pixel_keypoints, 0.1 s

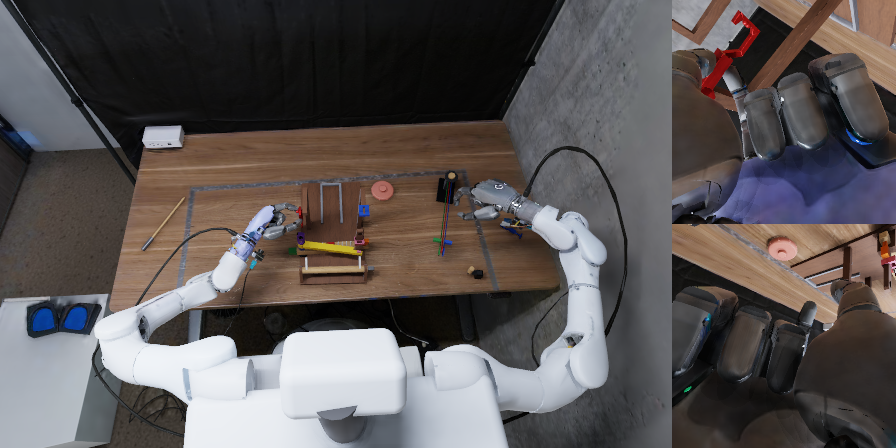R 355 -44 1203, -40 31 86, 24 94 -23, 22, tips -59 -150 235, -56 -178 235, -27 -148 136, -6 -149 133, 15 -156 127. L -107 -20 1260, 96 1 27, -14 -84 52, 8, tips -49 164 224, -50 180 226, -23 156 128, -5 159 123, 14 165 116. Camera 1304, 0 -48 -87

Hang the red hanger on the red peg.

R651454500619466501624490499t500500500i500501500m500500500 L425489500465482502466498498t500500500i500500500r500500500
